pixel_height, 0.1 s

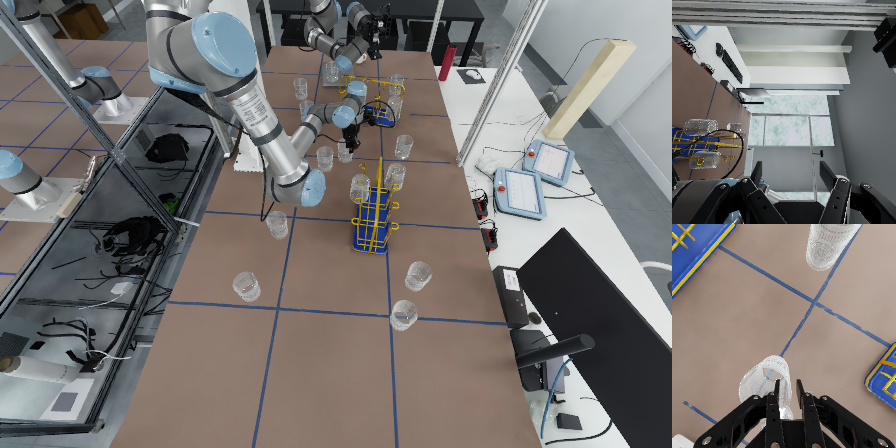R 78 914 1077, -2 100 5, 45 5 -89, 30. L 177 486 1150, 28 0 -96, 0 -100 0, 88. Camera 1004, 1 82 57, 100 -1 0

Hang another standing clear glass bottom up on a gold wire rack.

R349149088500500501470 L382045518
